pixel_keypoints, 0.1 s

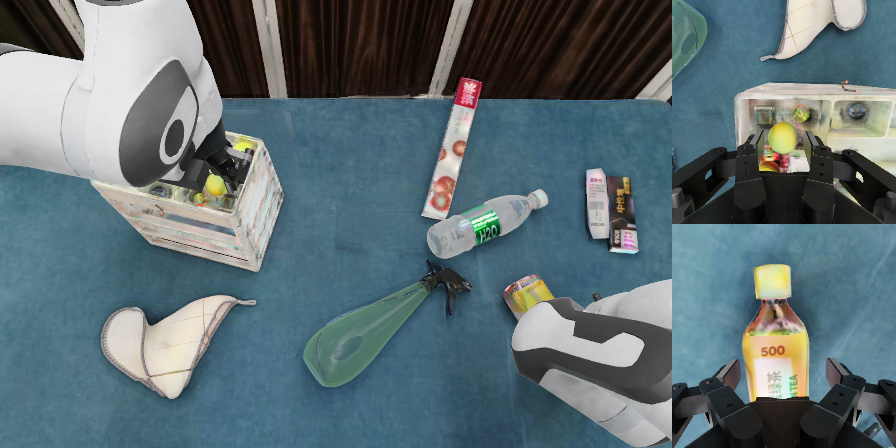R 359 191 796, -2 31 95, -92 38 -15, 85. L -169 -64 684, -1 38 92, -97 -23 9, 41. Camera 860, 0 -37 -93

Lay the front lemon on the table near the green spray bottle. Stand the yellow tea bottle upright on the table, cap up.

R754663534743654530690695529 L355367506359430505398444506
